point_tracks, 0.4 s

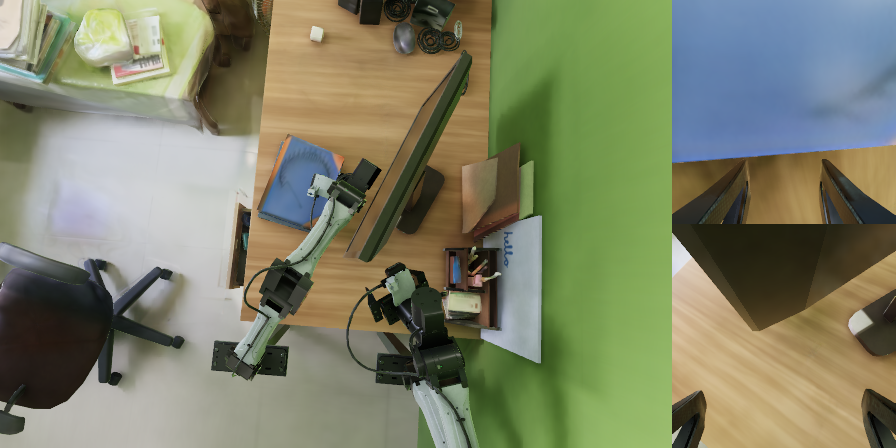R 121 138 896, -38 -48 79, 87 -47 13, 97. L 22 -97 1098, -8 -19 98, 26 -95 -17, 45. Camera 1111, 0 -13 -99
0: (414.3, 315.7, 0.800)
1: (365.5, 294.3, 0.888)
2: (407.6, 269.8, 0.903)
10: (348.2, 195.7, 0.981)
11: (346.4, 180.0, 1.093)
12: (340.6, 201.4, 1.104)

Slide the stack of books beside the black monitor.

0: (414.3, 315.6, 0.801)
1: (365.4, 294.4, 0.888)
2: (407.7, 269.7, 0.904)
10: (347.7, 195.5, 0.985)
11: (345.1, 180.2, 1.097)
12: (339.6, 201.3, 1.107)
